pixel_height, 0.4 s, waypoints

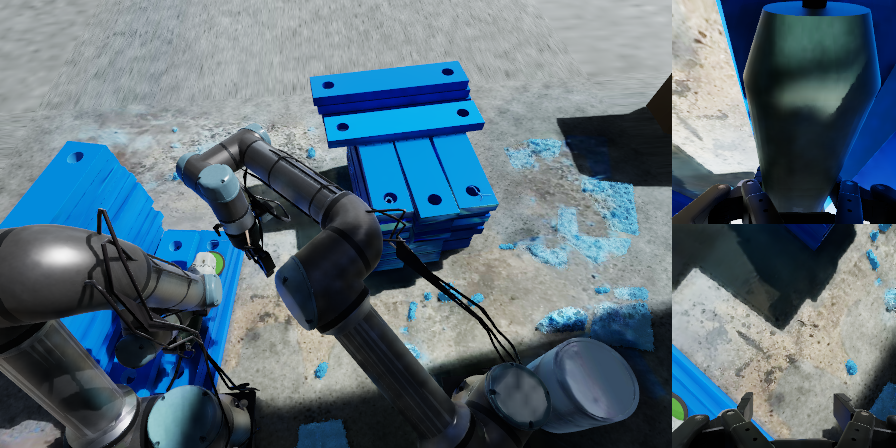R -222 887 472, 12 98 -12, 68 -17 -71, 80. L -437 1027 445, 4 71 71, -100 0 6, 59. Camera 1168, -2 83 56, 100 3 0

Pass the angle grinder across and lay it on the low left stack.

R261266282500500500499 L196298140500500500459
